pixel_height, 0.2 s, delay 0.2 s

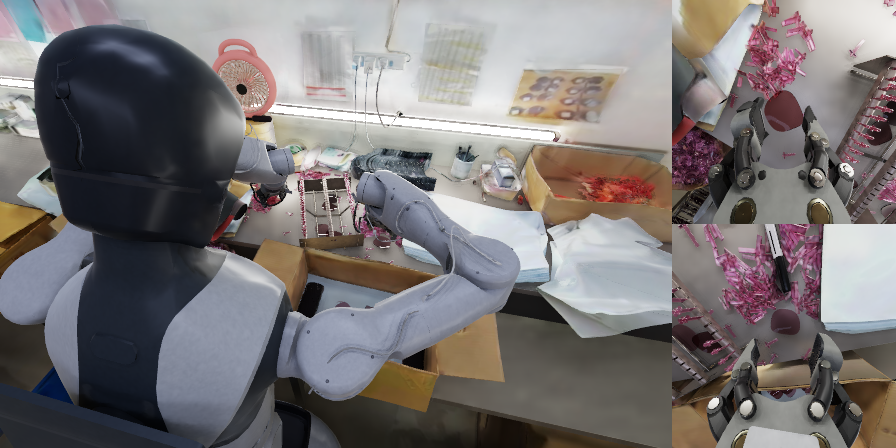R 152 716 668, 17 93 33, 92 -3 -40, 73. L -224 719 828, -22 88 42, 91 3 41, 50. Camera 935, 0 71 70, 100 0 0

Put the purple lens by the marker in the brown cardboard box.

R384233209500503500501 L273199215500500500459
